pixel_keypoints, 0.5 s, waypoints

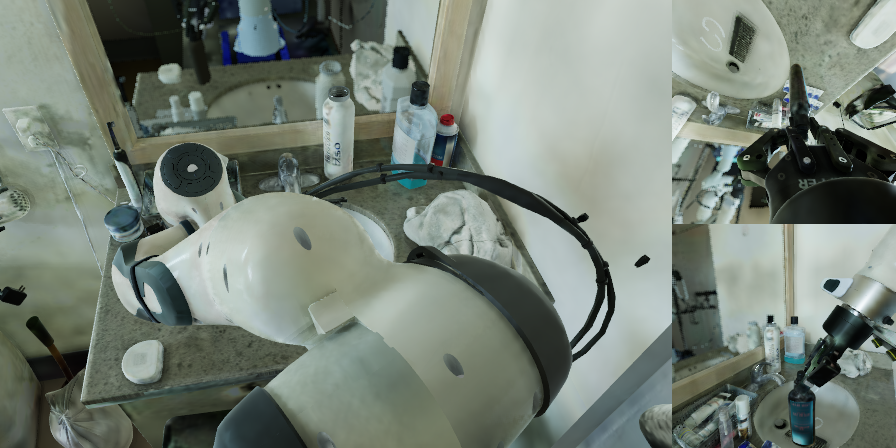R -266 10 883, -30 22 93, -83 41 -37, 31. Camera 867, 0 -67 -74

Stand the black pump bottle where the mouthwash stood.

R265546446269564440259573449
